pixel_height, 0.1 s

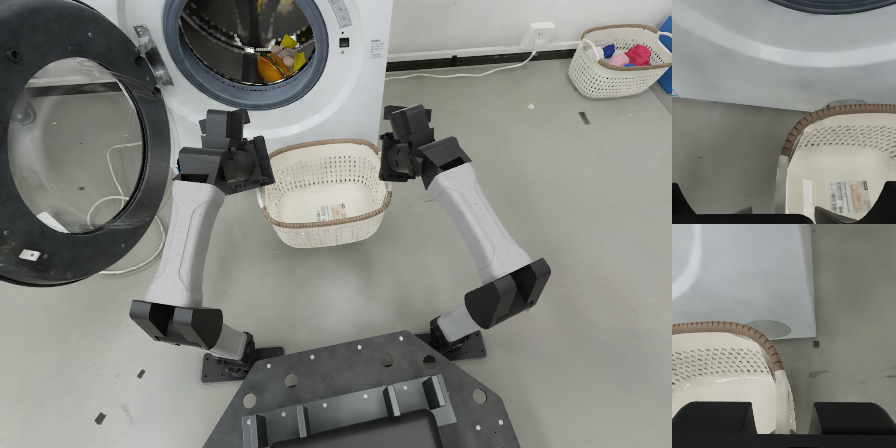R 97 677 530, -24 72 65, 97 23 10, 8. L -183 656 495, 8 76 65, 97 -21 12, 55. Camera 950, -2 86 51, 100 2 0

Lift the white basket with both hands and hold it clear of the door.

R381169288507503506492 L257181310505502499502
